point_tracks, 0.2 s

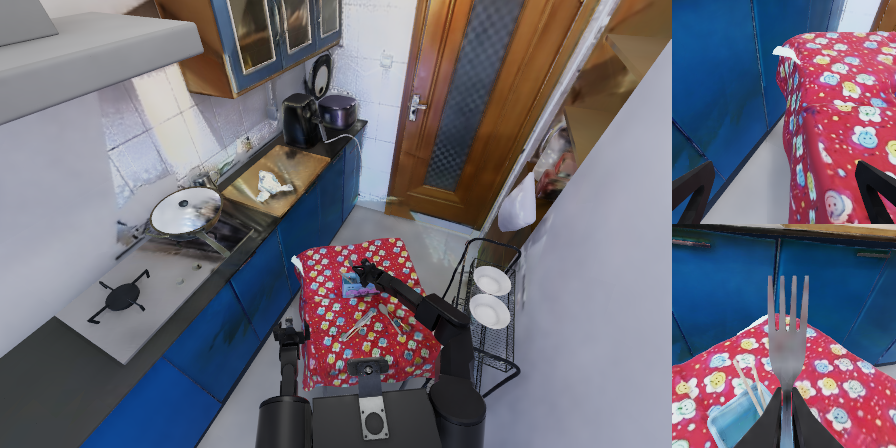R 88 208 1307, -71 -24 66, 63 -63 45, 7. L -185 426 1206, -8 -38 92, 100 -7 5, 99. Camera 1253, -1 -70 -71
0: (375.5, 278.2, 1.228)
1: (353.1, 270.6, 1.301)
2: (356.5, 266.6, 1.314)
10: (290.9, 344.7, 1.095)
11: (306.8, 321.9, 1.209)
12: (278.9, 324.3, 1.203)

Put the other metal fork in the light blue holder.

0: (374.1, 279.8, 1.241)
1: (352.3, 271.9, 1.315)
2: (354.9, 268.9, 1.324)
10: (290.7, 344.2, 1.094)
11: (306.7, 321.4, 1.208)
12: (278.8, 323.8, 1.201)
